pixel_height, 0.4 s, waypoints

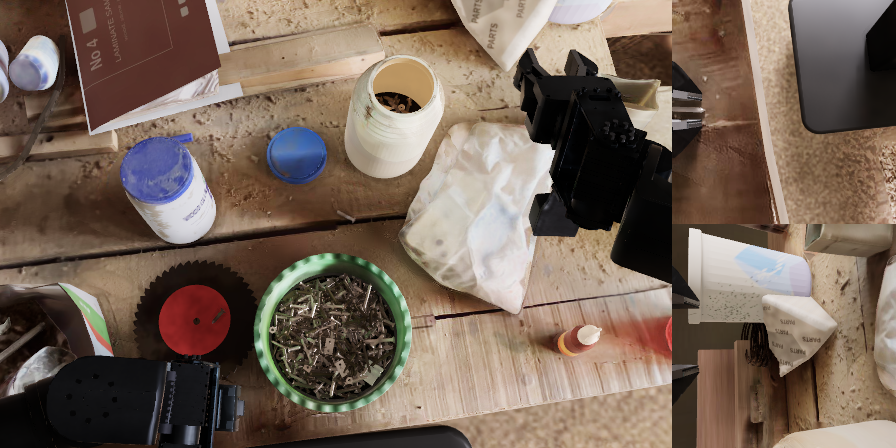R 247 630 382, 3 50 86, -100 0 3, 44. L -159 884 4, 0 100 1, -100 0 4, 15. Camera 898, 0 96 29, 100 0 0

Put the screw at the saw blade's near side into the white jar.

R550064267501499500501 L218407023501500499485
